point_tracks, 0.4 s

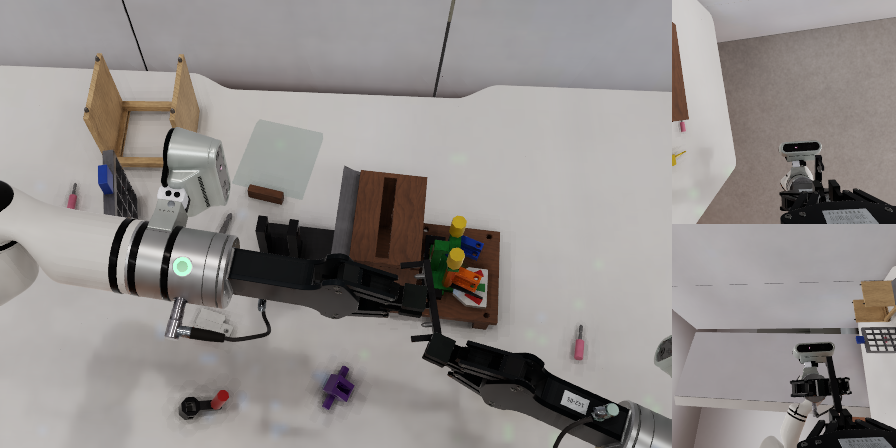R 75 93 524, -91 -40 12, -4 38 92, 6. L 56 57 533, 99 16 -3, 3 -38 -92, 11. Camera 776, 0 -46 -89
0: (593.8, 420.1, 0.510)
1: (441.4, 345.9, 0.512)
2: (435.3, 353.5, 0.536)
10: (253.5, 274.9, 0.536)
11: (414.2, 294.4, 0.519)
12: (408.6, 306.3, 0.548)

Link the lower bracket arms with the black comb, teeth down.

0: (604.9, 450.8, 0.500)
1: (448.0, 372.0, 0.520)
2: (446.4, 376.9, 0.539)
10: (219.3, 271.2, 0.538)
11: (378.5, 290.4, 0.521)
12: (374.5, 302.5, 0.550)
